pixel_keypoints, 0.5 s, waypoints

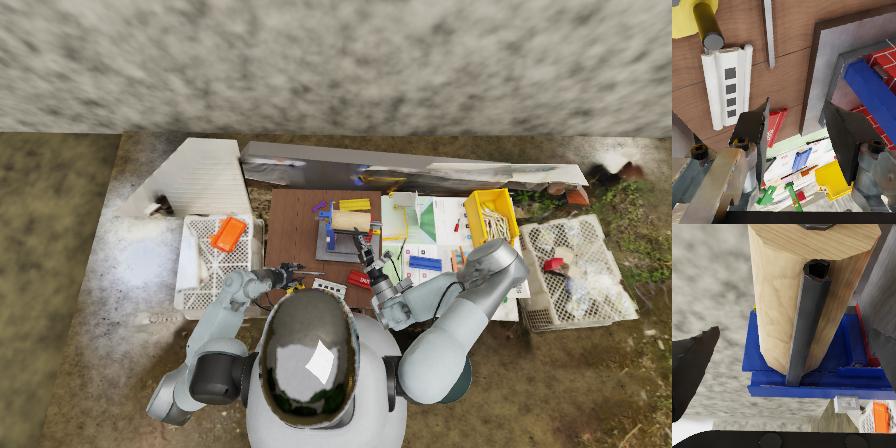R 62 28 1145, -43 -86 28, -1 32 95, 92. L -115 175 1236, 56 -1 83, 8 -99 -7, 34. Camera 1337, 0 -33 -94

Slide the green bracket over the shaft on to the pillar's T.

R541565491528507498524527502 L446579500469559500468585500
